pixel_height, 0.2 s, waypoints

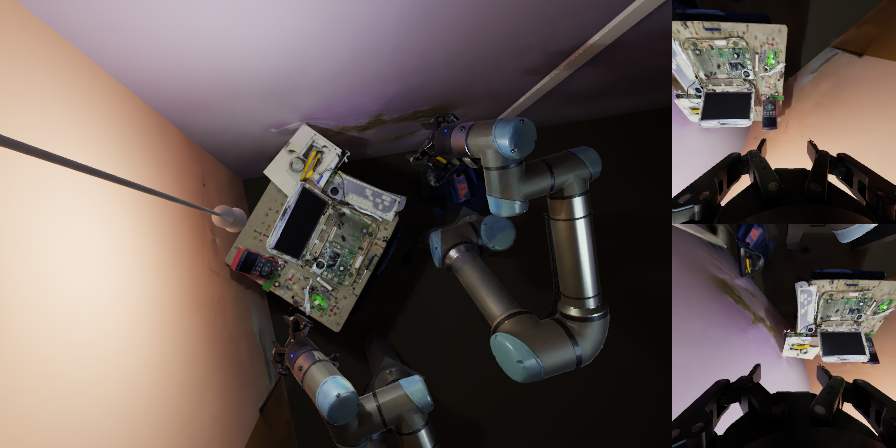R 207 940 293, -43 87 24, -47 1 -88, 88. L -143 975 -198, -49 83 27, -47 0 -88, 68. Camera 1375, 0 100 8, 100 0 0

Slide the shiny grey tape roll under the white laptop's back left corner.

L282300385500500501499
